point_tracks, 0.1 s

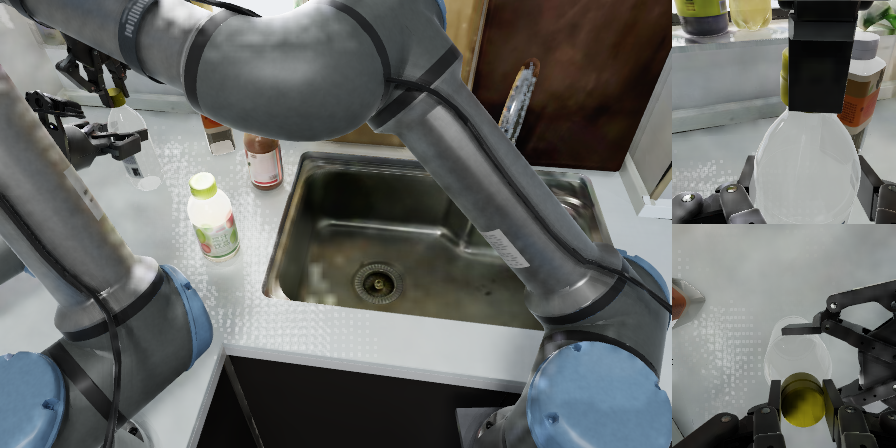R -386 -224 804, 1 68 74, -49 65 -58, 30. L -385 -175 861, 38 -41 83, 92 29 -28, 64. Camera 840, -1 -68 -74
0: (86.0, 27.2, 0.716)
1: (125.3, 88.7, 0.819)
2: (103.1, 102.5, 0.790)
10: (74.8, 147.7, 0.761)
11: (147.5, 135.5, 0.850)
12: (111.7, 125.2, 0.873)

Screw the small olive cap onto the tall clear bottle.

0: (85.9, 27.2, 0.716)
1: (129.5, 86.0, 0.824)
2: (98.3, 105.4, 0.784)
10: (74.8, 147.7, 0.761)
11: (152.7, 137.1, 0.846)
12: (107.0, 123.8, 0.876)
